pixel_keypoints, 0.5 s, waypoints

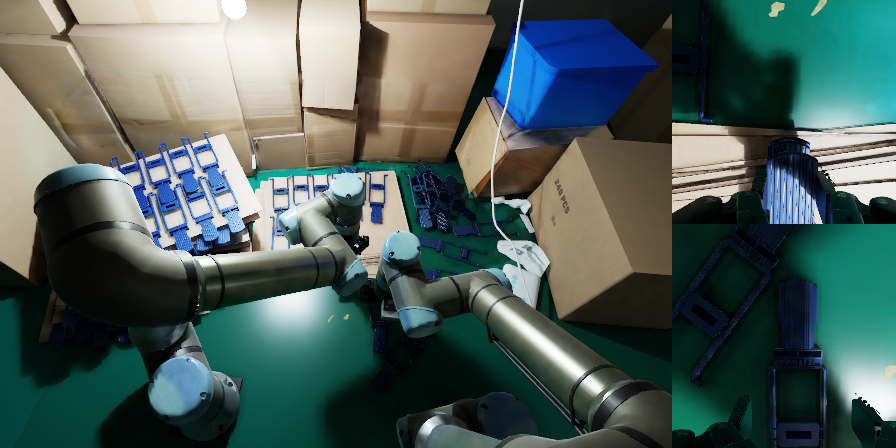R 128 222 965, -2 56 83, -100 -8 4, 72. L 19 87 1031, -2 53 85, -100 -2 -1, 36. Camera 992, 2 -57 -82

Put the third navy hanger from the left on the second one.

R552601512564631510527626511 L508514501500545501513546501
